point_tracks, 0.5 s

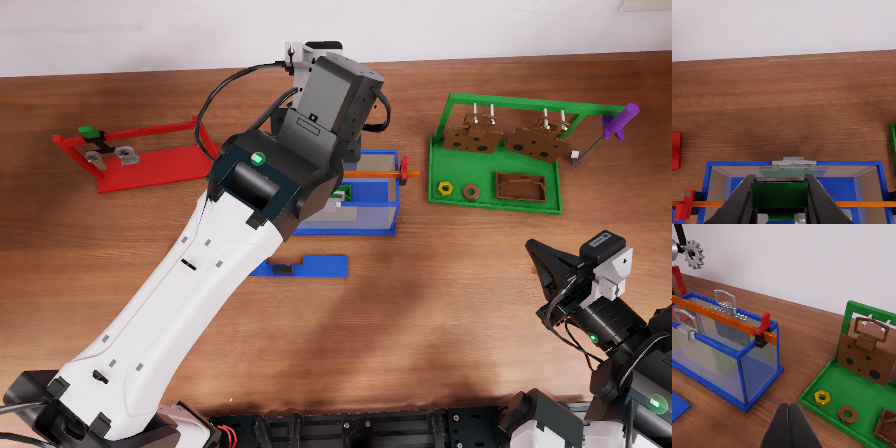R 261 32 569, -52 -70 49, 85 -50 18, 0. L -23 -144 568, -1 -50 87, 100 -1 1, 21. Camera 797, 0 -35 -94
0: (609.5, 322.7, 0.510)
1: (528.3, 252.3, 0.567)
2: (539.9, 244.6, 0.571)
10: (315.5, 146.1, 0.465)
11: (334.1, 114.5, 0.569)
12: (302.6, 114.7, 0.568)

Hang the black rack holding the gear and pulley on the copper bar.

0: (609.4, 322.8, 0.510)
1: (528.2, 252.4, 0.568)
2: (539.8, 244.7, 0.571)
10: (373.0, 158.8, 0.473)
11: (373.1, 124.8, 0.577)
12: (358.1, 124.9, 0.577)
